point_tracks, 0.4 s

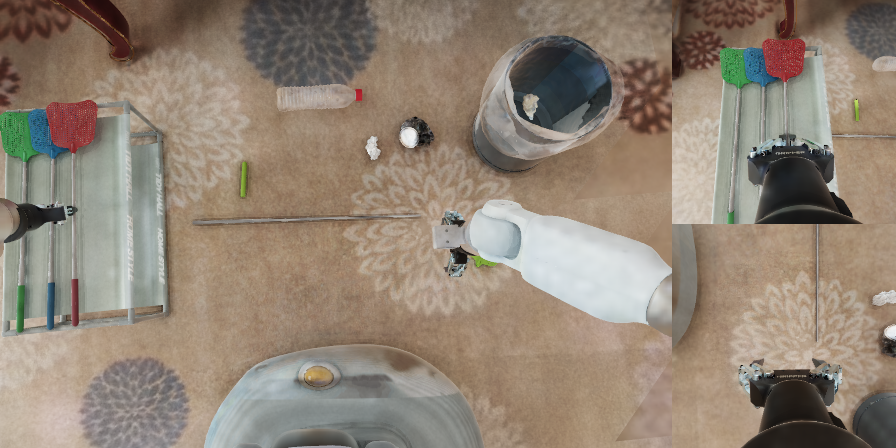R 253 53 983, -7 14 99, -3 -99 14, 100. L -540 -30 850, -4 -14 99, 100 -9 2, 5. Camera 1063, 1 -14 -99
0: (461.5, 241.1, 0.864)
1: (444.6, 271.8, 0.974)
2: (441.4, 221.2, 0.991)
10: (32.0, 216.7, 0.731)
11: (78.6, 209.0, 0.850)
12: (66.1, 210.0, 0.850)

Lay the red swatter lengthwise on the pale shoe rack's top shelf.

0: (461.6, 241.0, 0.864)
1: (444.8, 271.9, 0.974)
2: (441.5, 220.9, 0.991)
10: (34.9, 217.5, 0.742)
11: (79.1, 210.0, 0.861)
12: (69.3, 210.8, 0.860)
